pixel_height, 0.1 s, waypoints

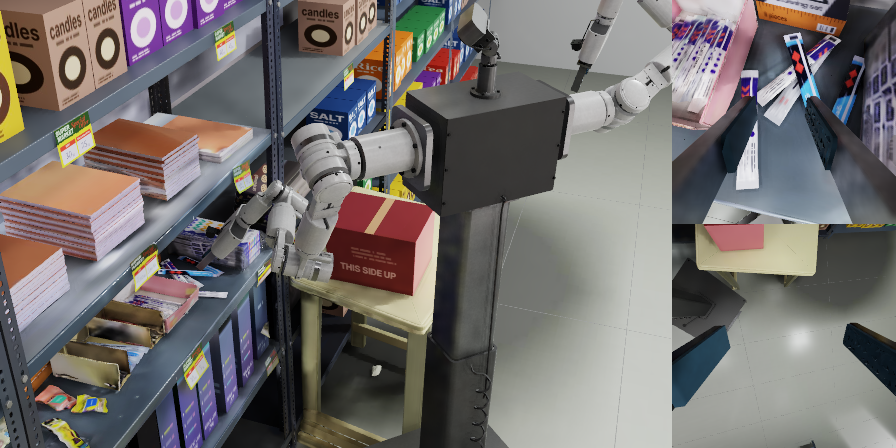R 669 804 2177, -13 96 25, 45 -16 88, 94. L -368 1263 1966, -65 76 9, 15 0 99, 39. Base. Head 54 46. Camera 1348, 0 50 86, 100 0 0

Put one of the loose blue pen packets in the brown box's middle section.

R581078543 L203263069501495497497 B500500500 E499500
